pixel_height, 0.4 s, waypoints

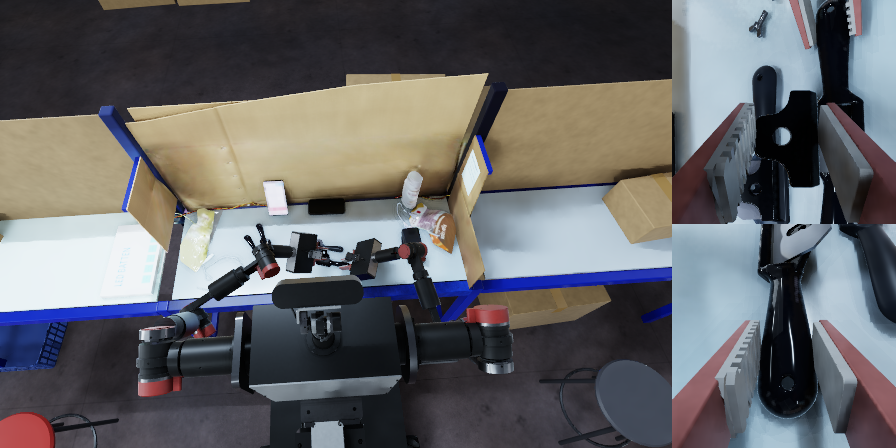R 0 1303 581, -68 71 17, 23 -1 97, 24. L -76 1260 607, 63 72 31, -17 51 -84, 30. Camera 1321, -2 86 50, 100 2 0

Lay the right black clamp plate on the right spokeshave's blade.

R344264018500500500476 L324257046501503501494
